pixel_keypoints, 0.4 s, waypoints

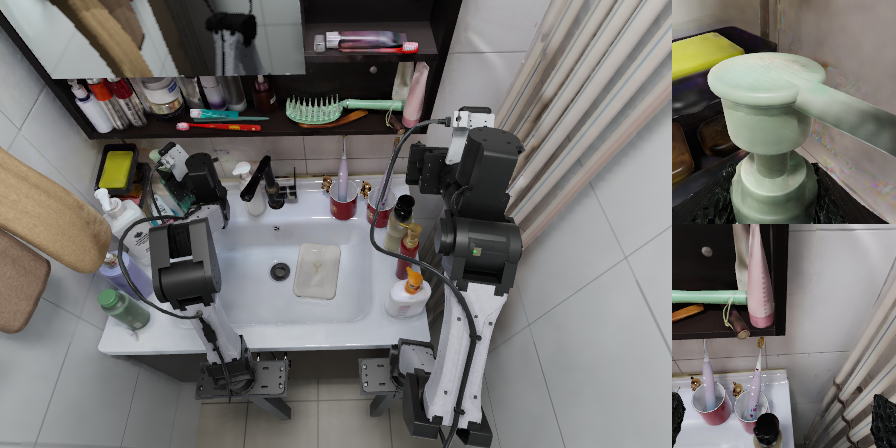R 183 -121 619, 7 -59 80, 100 6 -4, 94. L -434 -142 959, -82 -41 41, 56 -72 41, 34. Camera 946, -1 -53 -85

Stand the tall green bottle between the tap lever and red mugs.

R625447500576388500645393500 L384506402374451419357464429
